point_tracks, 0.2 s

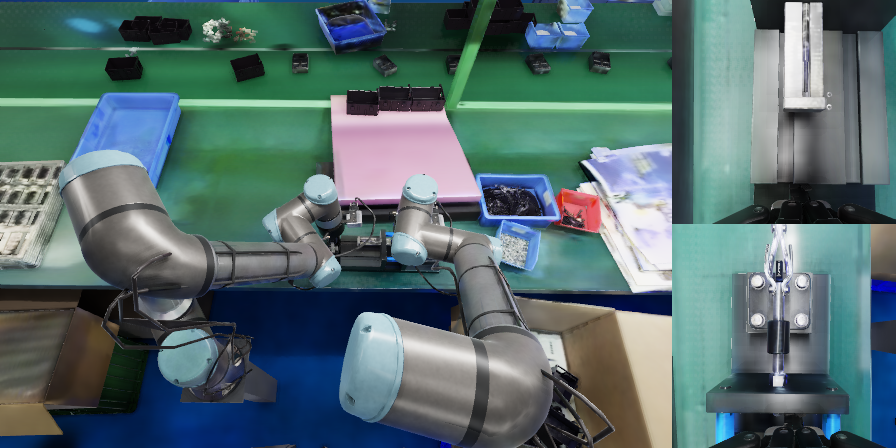R 188 73 1050, 0 49 87, -1 87 -49, 0. L 2 66 1104, 13 49 86, -1 87 -49, 0. Camera 1039, 0 -49 -87
0: (406.6, 229.3, 0.946)
1: (399.3, 245.6, 1.055)
2: (399.8, 251.8, 1.045)
10: (331.4, 226.6, 1.001)
11: (336.8, 248.1, 1.099)
12: (336.8, 242.2, 1.109)

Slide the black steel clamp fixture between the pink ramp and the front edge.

0: (406.9, 229.2, 0.946)
1: (399.3, 245.6, 1.055)
2: (399.9, 251.7, 1.045)
10: (330.8, 226.8, 1.001)
11: (336.3, 248.3, 1.100)
12: (336.4, 242.4, 1.110)
